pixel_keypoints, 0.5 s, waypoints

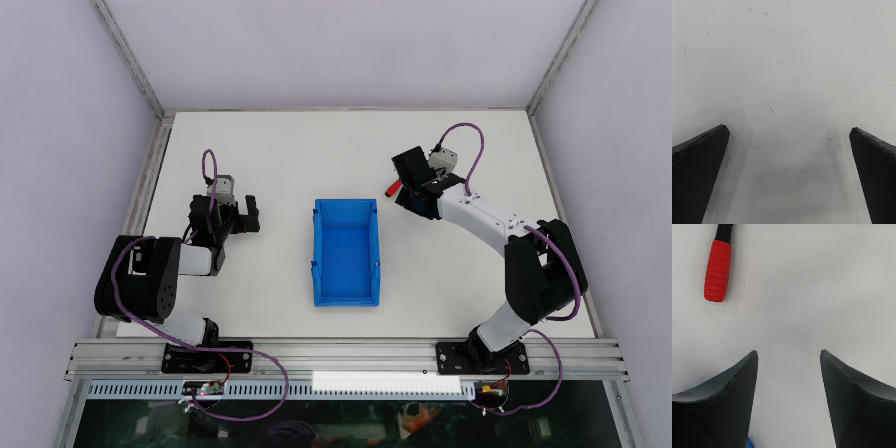R 200 -54 1000, 21 -17 96, 89 44 -12, 44. L -253 -37 1062, 12 -60 79, 99 5 -11, 87. Camera 939, -1 -49 -87

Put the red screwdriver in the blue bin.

R546422555550423549568440539
